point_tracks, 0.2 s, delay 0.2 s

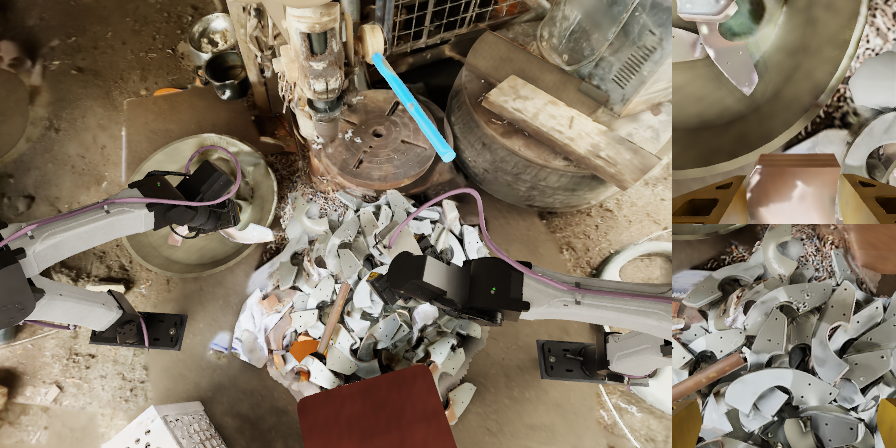R 106 72 715, -39 -18 90, 75 -64 19, 78. L -264 -12 876, 8 8 99, 97 -23 -6, 39. Camera 1021, -4 -39 -92
0: (430.5, 282.4, 0.607)
1: (372.9, 279.2, 0.706)
2: (409.9, 245.3, 0.724)
10: (199.9, 213.6, 0.757)
11: (234.8, 216.1, 0.874)
12: (210.7, 221.9, 0.878)

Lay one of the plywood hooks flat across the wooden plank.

0: (371.3, 292.9, 0.628)
1: (318.8, 290.6, 0.719)
2: (351.4, 252.3, 0.740)
10: (233.0, 212.5, 0.718)
11: (264.0, 224.4, 0.830)
12: (256.0, 222.4, 0.836)
